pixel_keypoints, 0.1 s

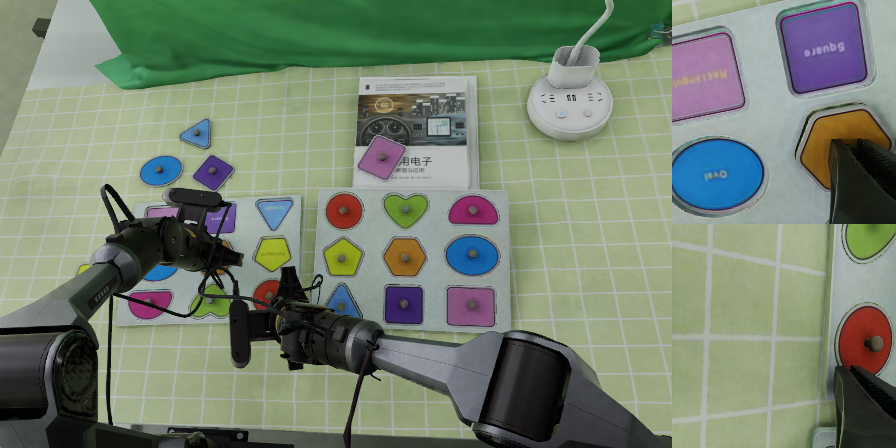R -78 135 853, -20 6 98, -8 -100 4, 4. L -202 51 904, 13 15 98, 97 16 -16, 12. Camera 837, -12 -41 -90

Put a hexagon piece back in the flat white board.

R461646507454647506452620507 L348535500385549500370544500
